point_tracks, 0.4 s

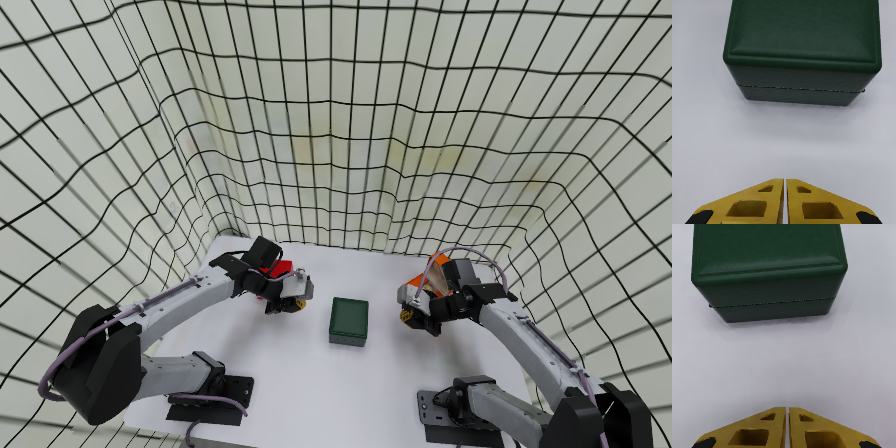R 182 247 701, -68 39 63, 20 -72 66, 0. L -93 216 716, 66 52 55, -4 75 -66, 0. Camera 793, 2 -66 -75
0: (447.0, 308.5, 0.626)
1: (404.4, 320.6, 0.694)
2: (404.6, 313.4, 0.708)
10: (266.1, 286.4, 0.651)
11: (301.1, 307.2, 0.710)
12: (302.1, 300.2, 0.723)

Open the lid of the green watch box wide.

0: (442.3, 310.5, 0.631)
1: (399.8, 323.8, 0.694)
2: (399.5, 316.4, 0.707)
10: (270.6, 288.6, 0.656)
11: (305.3, 311.0, 0.709)
12: (306.7, 303.9, 0.722)
